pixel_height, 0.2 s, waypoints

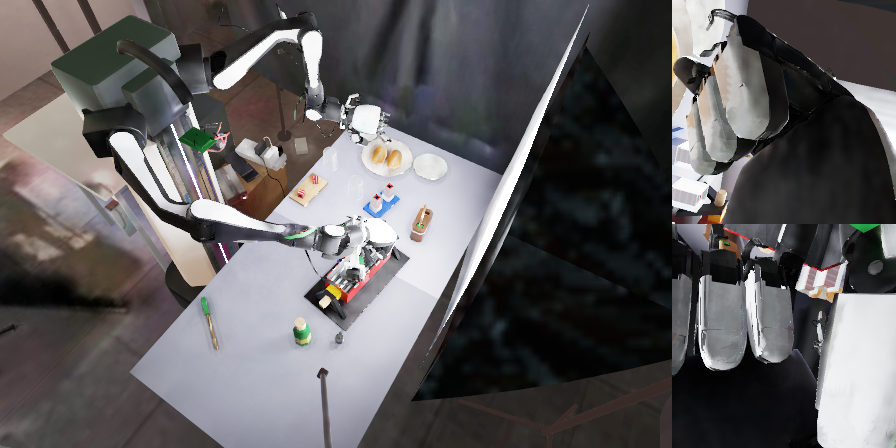R 89 1070 631, -23 91 35, -88 -4 -47, 19, tips 33 92 71, 35 47 75, 22 74 4, 40 70 -7, 51 71 -24. L 140 1079 1084, 26 90 -35, 89 -37 -28, 56, tips 33 -109 85, 35 -27 88, 20 -70 21, 33 -71 6, 48 -69 -7. Camera 1161, 0 83 56, 100 0 0

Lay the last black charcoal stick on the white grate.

R368245123501500498507t500499500i500501500 L376141083500499498505t500502500i500499500
